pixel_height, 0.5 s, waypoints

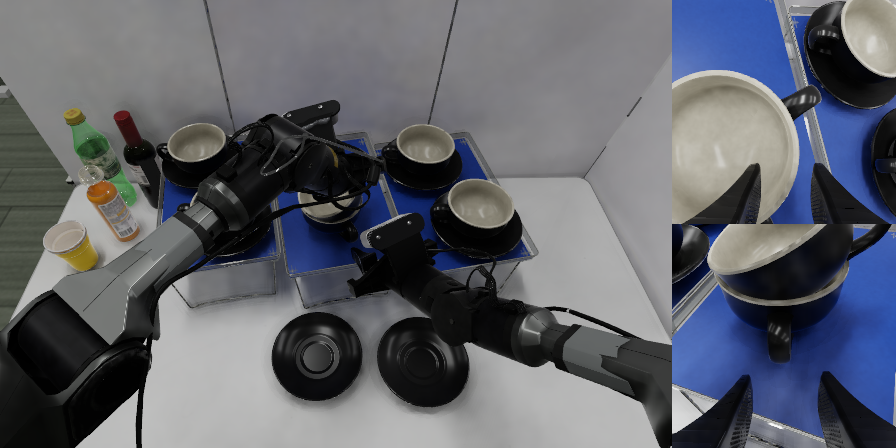R 50 554 380, -46 48 75, 86 3 51, 36. L 17 475 448, 32 78 53, 94 -35 -6, 28. Camera 732, 0 79 61, 100 0 0

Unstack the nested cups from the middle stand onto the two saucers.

R362242180508500501500 L354181255499499499501
